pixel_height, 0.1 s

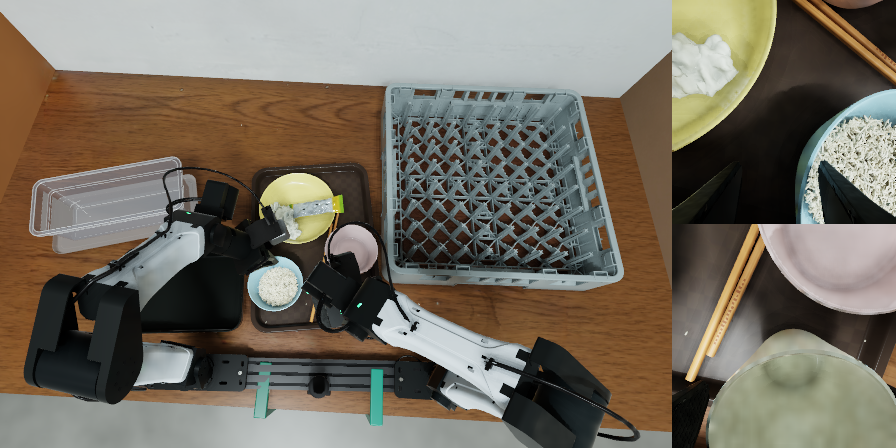R 33 771 118, -7 97 24, 96 0 29, 95. L -140 788 220, 52 86 4, 39 -20 -90, 41. Camera 841, 1 94 35, 100 -1 0

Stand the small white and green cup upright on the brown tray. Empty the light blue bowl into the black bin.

R350299067499499499480 L270260044496498501470
